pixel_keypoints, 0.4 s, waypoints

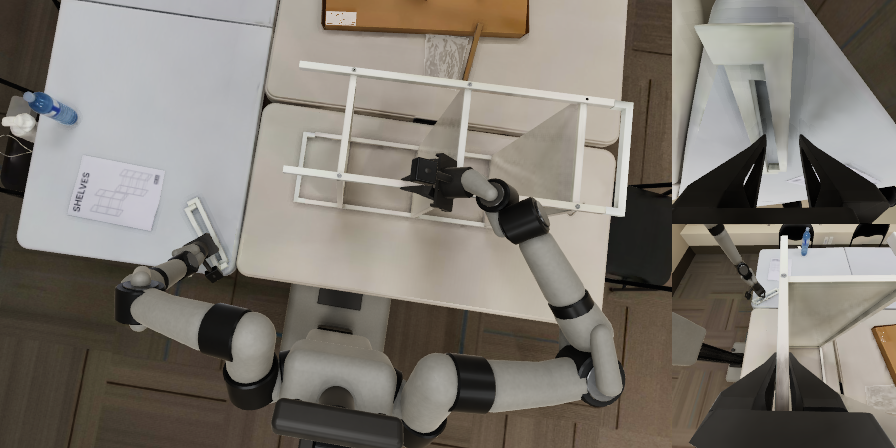R 145 -81 809, -73 -4 68, 13 -99 9, 15. L -428 67 1281, -14 -15 98, -87 49 -5, 40. Camera 1309, 0 -9 -100

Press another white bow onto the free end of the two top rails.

R625438500569448501571434499 L362541503366530503373526502
